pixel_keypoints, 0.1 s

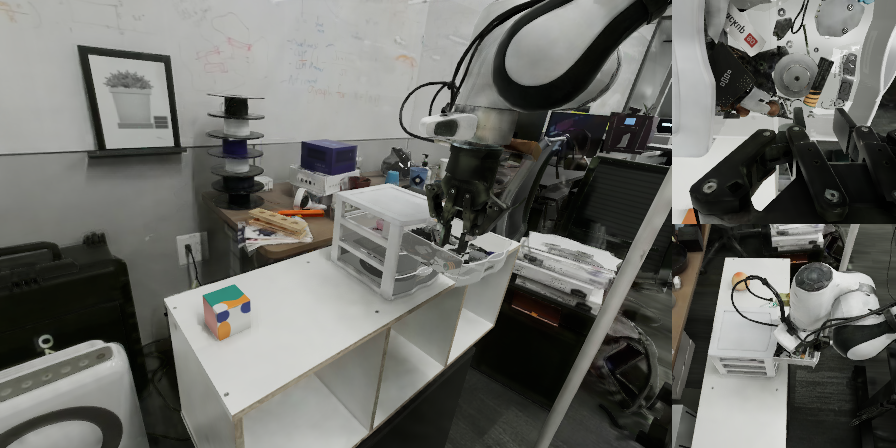R 200 31 557, -8 92 39, 64 35 -69, 32. Camera 396, 8 -92 -39

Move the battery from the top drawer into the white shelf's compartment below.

R633442506605535502629551509
